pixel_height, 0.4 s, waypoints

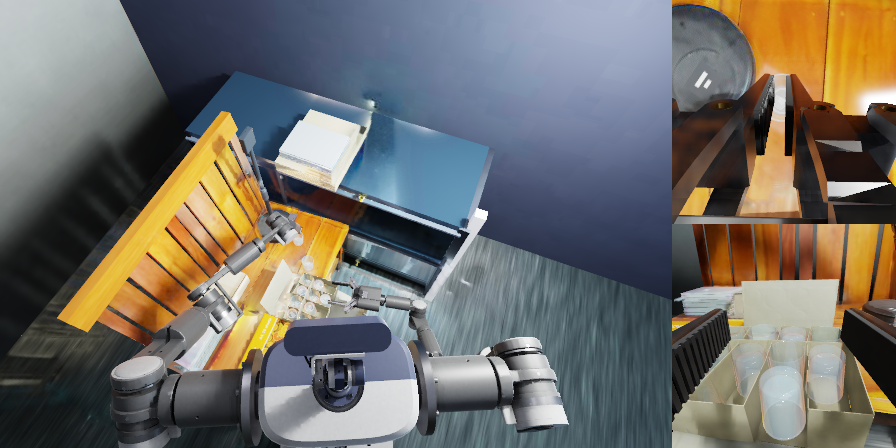R -21 1350 486, -98 6 19, 19 6 98, 73. L -166 1362 764, 12 91 39, 95 1 -32, 8. Camera 1479, 0 86 50, 100 0 0

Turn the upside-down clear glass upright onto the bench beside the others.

R328298086507519500501 L296230117500500500499
